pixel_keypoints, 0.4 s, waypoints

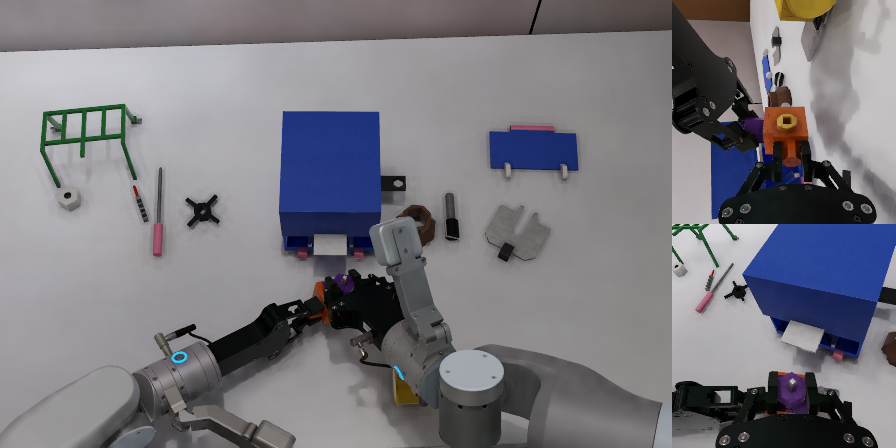R 9 70 1031, -46 -40 79, 89 -27 38, 24. L -31 107 1051, 82 -37 44, -15 59 79, 16. Camera 1039, 0 -45 -89

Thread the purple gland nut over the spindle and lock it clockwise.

R539675493498593507515591496 L387699500473639495475627507
